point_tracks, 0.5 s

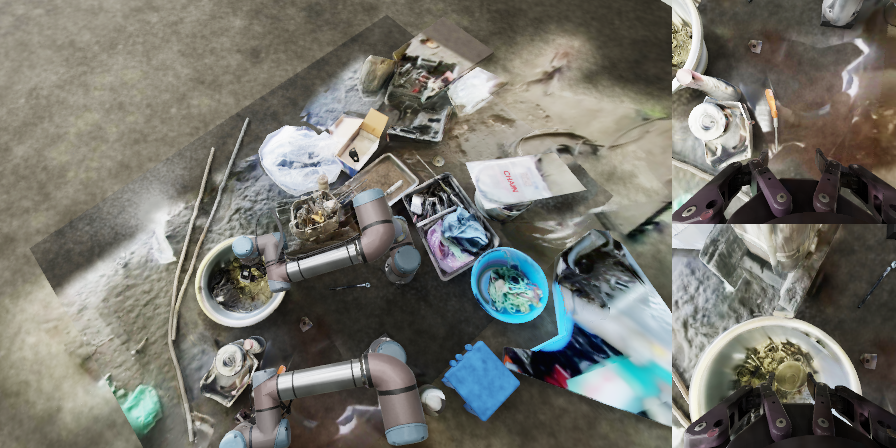R -341 189 1499, -2 36 93, 69 68 -25, 53. L -289 733 1235, 0 34 94, 73 64 -24, 75. Camera 1683, 0 -34 -94
0: (253.7, 259.5, 1.387)
1: (254.0, 260.8, 1.508)
2: (264.5, 272.5, 1.490)
10: (249.1, 431.8, 1.122)
11: (265.9, 434.3, 1.223)
12: (248.4, 414.1, 1.246)

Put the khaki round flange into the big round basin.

0: (238.1, 276.5, 1.510)
1: (240.7, 276.7, 1.630)
2: (249.0, 286.2, 1.615)
10: (249.1, 431.8, 1.122)
11: (265.9, 434.3, 1.224)
12: (248.4, 414.0, 1.246)
